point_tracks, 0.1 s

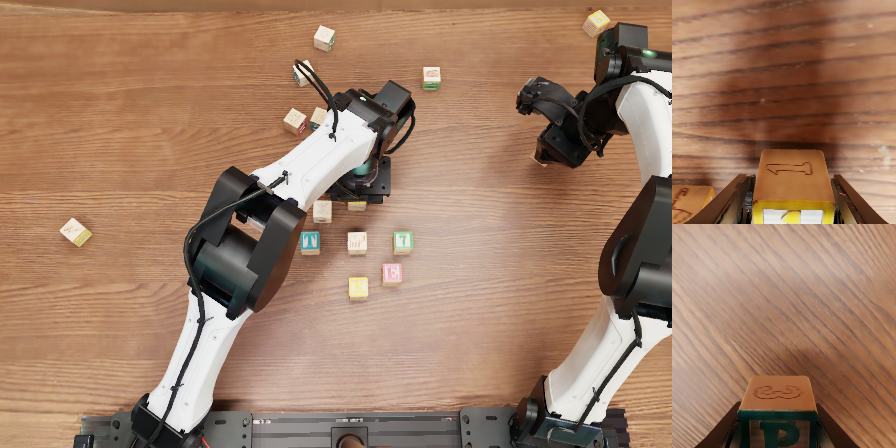R 334 -117 891, -14 21 97, 63 -73 25, 29. L 35 -45 942, 0 35 94, 100 1 0, 32. Camera 895, 1 -33 -94
0: (591.9, 120.5, 0.775)
1: (539.1, 160.7, 0.885)
2: (556.0, 138.8, 0.897)
10: (360.1, 164.6, 0.830)
11: (372.7, 197.1, 0.942)
12: (341.3, 196.7, 0.942)

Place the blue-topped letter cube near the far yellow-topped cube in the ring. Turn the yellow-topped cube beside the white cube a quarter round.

0: (569.9, 128.5, 0.750)
1: (520.3, 161.4, 0.864)
2: (536.9, 145.8, 0.871)
10: (360.6, 159.9, 0.817)
11: (376.8, 191.6, 0.930)
12: (338.4, 192.0, 0.930)
